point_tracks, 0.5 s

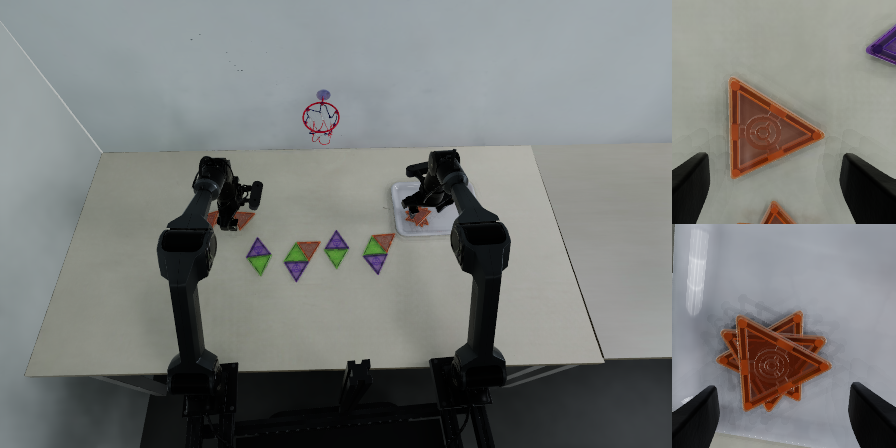R 259 -39 1142, -2 49 87, 96 -23 15, 76. L -291 -26 1140, -2 47 88, -7 88 -47, 76. Camera 1024, 2 -49 -87
0: (435.0, 186.9, 1.037)
1: (409.7, 214.3, 1.135)
2: (440.5, 206.8, 1.149)
10: (226.2, 192.7, 1.034)
11: (232.5, 229.8, 1.118)
12: (238.7, 201.0, 1.163)

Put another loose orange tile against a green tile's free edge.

0: (433.0, 187.9, 1.056)
1: (408.1, 214.7, 1.153)
2: (438.7, 207.5, 1.167)
10: (231.4, 196.0, 1.050)
11: (236.9, 232.7, 1.132)
12: (243.3, 204.1, 1.179)
